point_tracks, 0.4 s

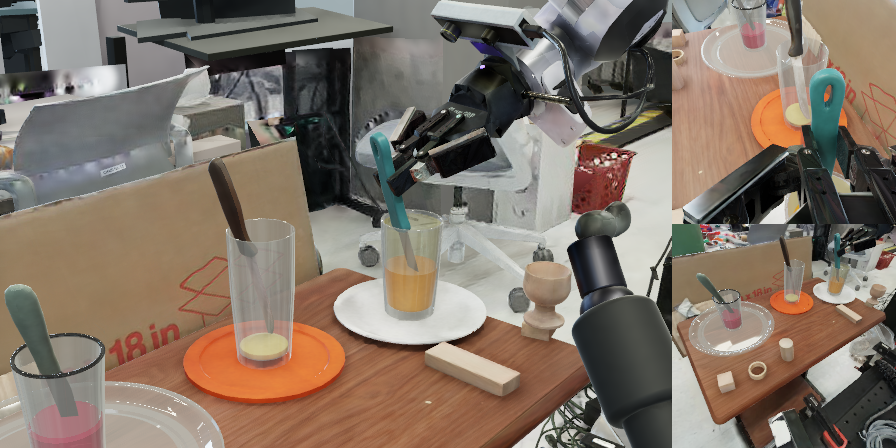R 58 -46 915, -75 61 -26, -51 -27 82, 21. Camera 434, 0 -94 -35
0: (478.5, 110.0, 0.947)
1: (405.4, 183.3, 0.898)
2: (382.7, 173.9, 0.932)

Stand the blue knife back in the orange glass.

0: (478.3, 111.3, 0.948)
1: (412.6, 188.0, 0.890)
2: (376.7, 173.0, 0.942)
